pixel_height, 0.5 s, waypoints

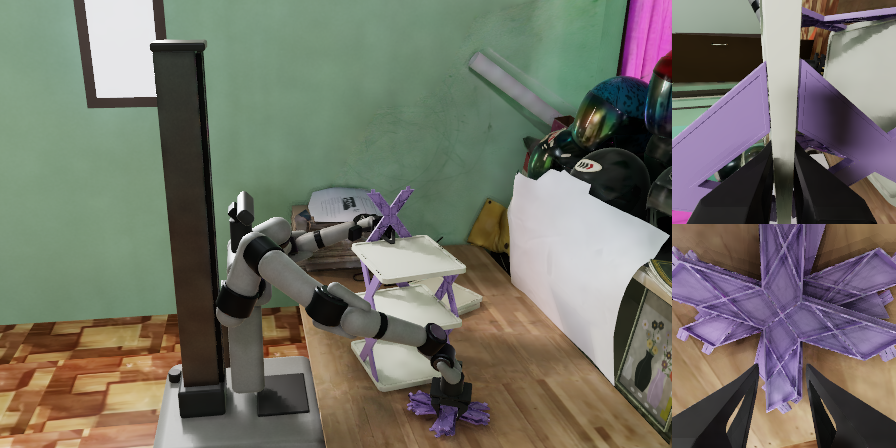R 292 1038 1400, 0 99 17, 97 4 -24, 46. L 170 734 1829, 30 17 -94, -5 99 16, 15. Base. Camera 1079, 0 34 94, 100 0 0

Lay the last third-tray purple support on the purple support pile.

R449406060501497500540 L391244346500500500485
